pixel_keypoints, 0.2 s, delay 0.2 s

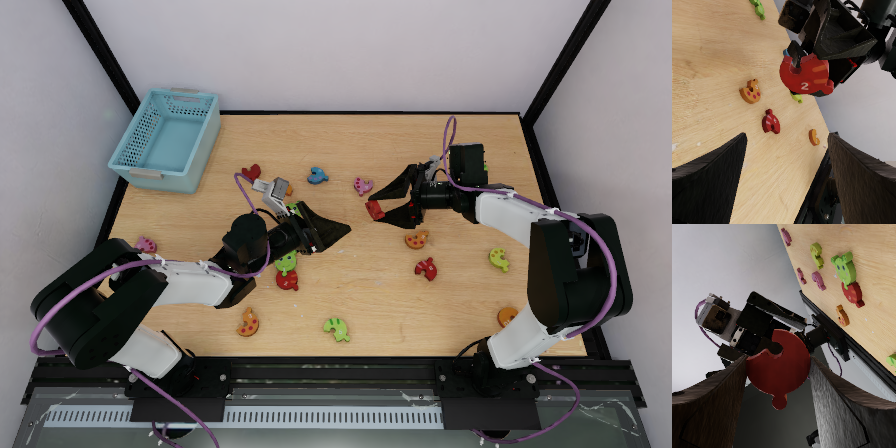R 87 -37 803, -91 0 41, 25 80 55, 49. L 1 8 785, 79 -48 38, 40 -6 -91, 66. Camera 849, 0 -50 -86

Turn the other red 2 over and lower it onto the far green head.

R599475499538462498542494490 L453544502512500486500502485
